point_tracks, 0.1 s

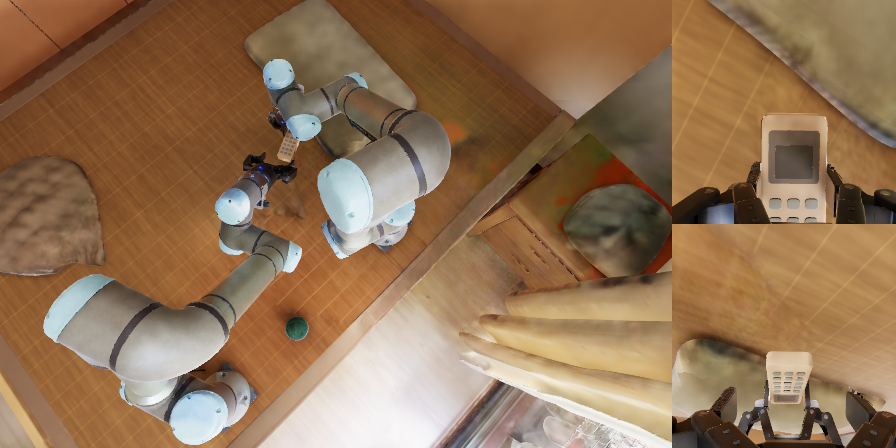R -176 -200 1077, 23 -54 81, -95 -29 7, 88. L -140 -291 1156, 1 24 97, 95 31 -8, 51. Camera 1141, 0 -25 -97
0: (263.4, 175.6, 0.980)
1: (295.4, 163.9, 1.073)
2: (262.5, 154.1, 1.081)
10: (288.4, 116.2, 1.039)
11: (303.5, 138.9, 1.153)
12: (283.4, 132.8, 1.159)

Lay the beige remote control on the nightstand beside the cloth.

10: (303.1, 108.8, 1.030)
11: (310.7, 130.6, 1.145)
12: (302.7, 126.0, 1.149)
